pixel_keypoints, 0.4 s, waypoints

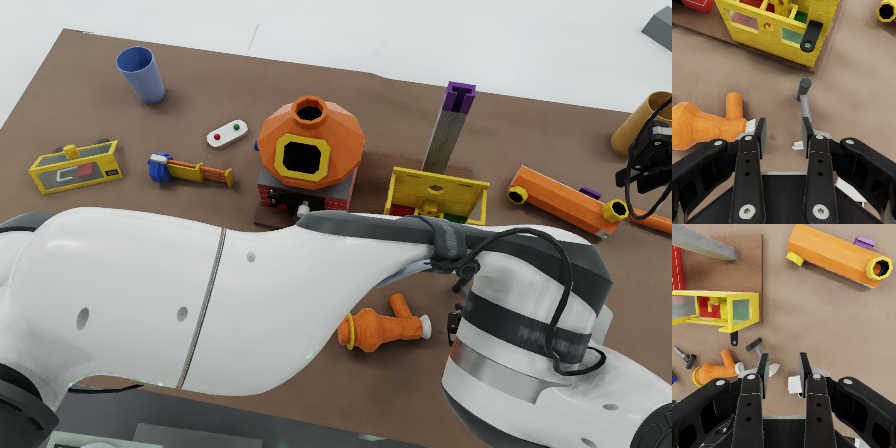R 385 -56 552, -24 33 91, 95 26 16, 31. L 206 129 646, -9 -9 99, 99 -14 7, 37. Camera 763, 1 -46 -89

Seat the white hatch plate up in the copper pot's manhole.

R881361500780426499815444501 L701664562672621552637636547
